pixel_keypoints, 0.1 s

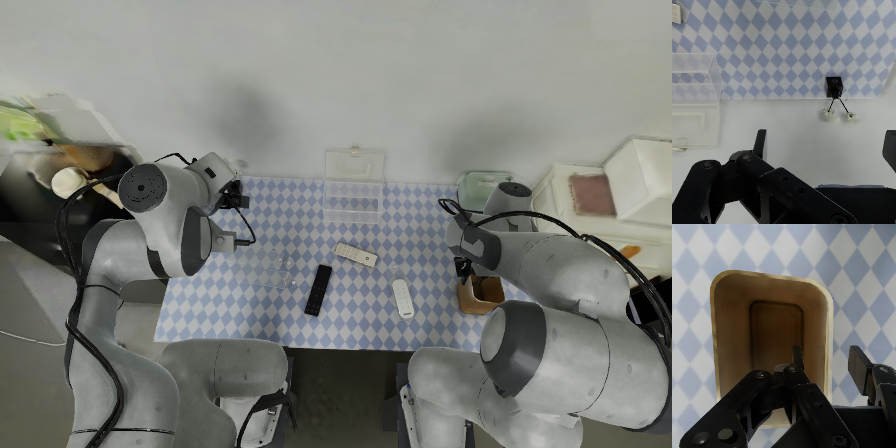R 385 161 1049, -1 70 72, -100 -3 1, 40. L -263 -51 853, 1 0 100, -100 -6 1, 87. Camera 1136, 1 -48 -88

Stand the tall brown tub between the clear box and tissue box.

R646549505645590505621588505
